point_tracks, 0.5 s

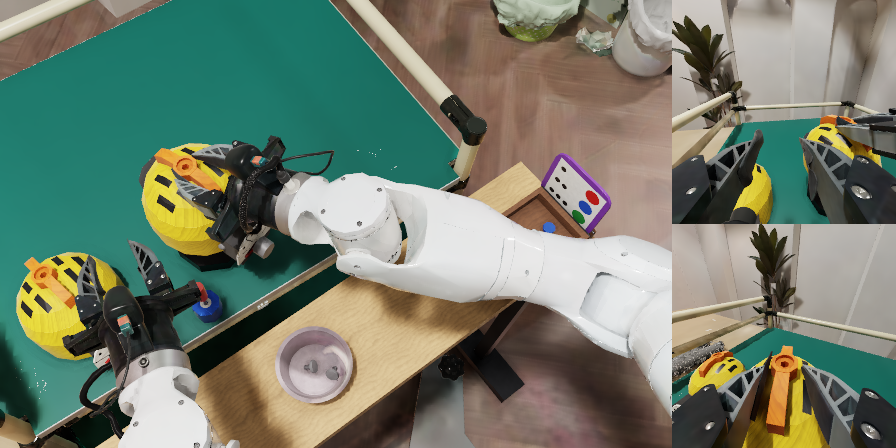R -186 -70 857, -84 -27 48, 47 -80 37, 44. L -257 42 788, -43 -70 57, 90 -39 19, 44. Camera 964, 0 -43 -90
0: (263.2, 192.3, 0.800)
1: (174.0, 188.2, 0.845)
2: (202.1, 149.1, 0.869)
10: (141.1, 343.5, 0.720)
11: (140.3, 249.1, 0.794)
12: (86.9, 271.2, 0.782)

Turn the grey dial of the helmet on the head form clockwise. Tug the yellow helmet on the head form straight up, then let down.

0: (317.1, 229.0, 0.749)
1: (229.3, 219.7, 0.812)
2: (253.6, 172.2, 0.818)
10: (140.9, 343.5, 0.720)
11: (140.4, 249.0, 0.794)
12: (86.7, 271.2, 0.782)
